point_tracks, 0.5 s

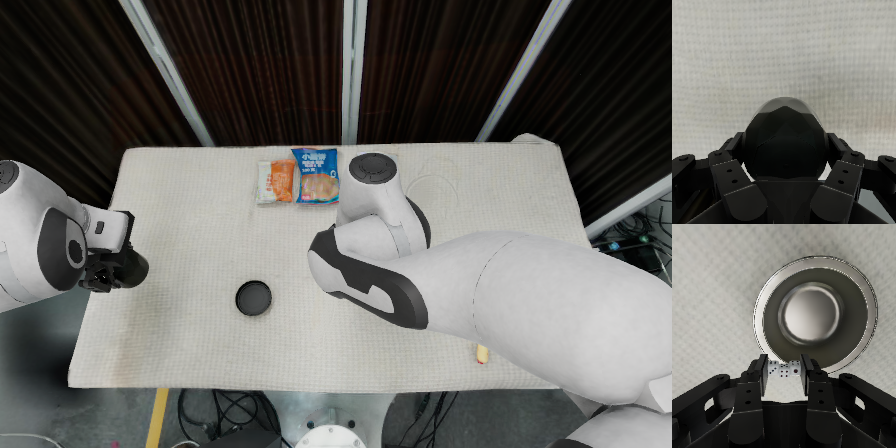R 34 82 834, -6 50 86, 78 56 -28, 29. L -429 81 767, -2 41 91, -1 91 -41, 68. Camera 882, 1 -41 -91
0: (357.6, 235.8, 0.730)
1: (343.0, 255.4, 0.840)
2: (360.7, 268.7, 0.827)
10: (86.6, 242.6, 0.658)
11: (115.8, 286.2, 0.749)
12: (126.5, 244.2, 0.785)

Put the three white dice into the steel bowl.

0: (378.3, 233.9, 0.728)
1: (366.6, 256.1, 0.837)
2: (373.9, 261.6, 0.831)
10: (86.8, 242.6, 0.658)
11: (118.3, 276.3, 0.757)
12: (124.2, 253.5, 0.777)
